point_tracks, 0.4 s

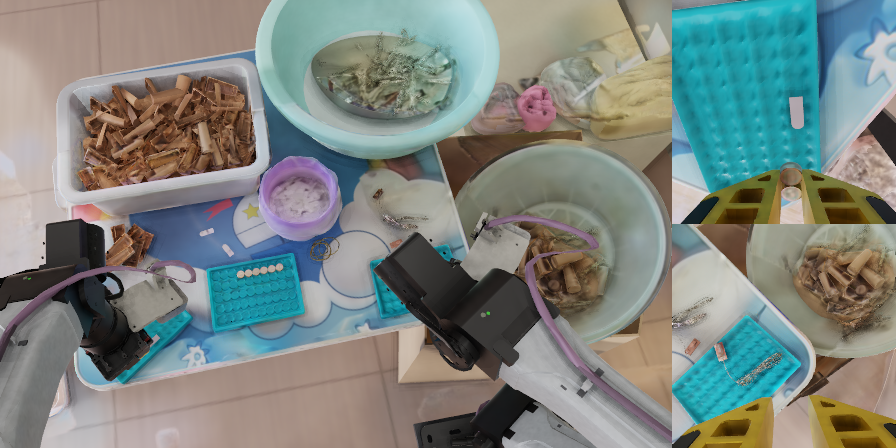R 169 76 751, 27 -15 95, 87 45 -18, 17. L -279 162 803, -1 37 93, 68 69 -27, 10. Camera 857, 0 -38 -92
0: (463.9, 311.6, 0.637)
1: (457.1, 277.4, 0.755)
2: (484.4, 291.3, 0.748)
10: (95.3, 325.3, 0.692)
11: (134.6, 352.8, 0.799)
12: (121.7, 336.4, 0.807)

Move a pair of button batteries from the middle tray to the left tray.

0: (463.9, 311.6, 0.637)
1: (456.9, 277.3, 0.755)
2: (484.6, 291.4, 0.748)
10: (87.3, 343.3, 0.700)
11: (127.0, 367.5, 0.807)
12: (115.4, 354.7, 0.814)
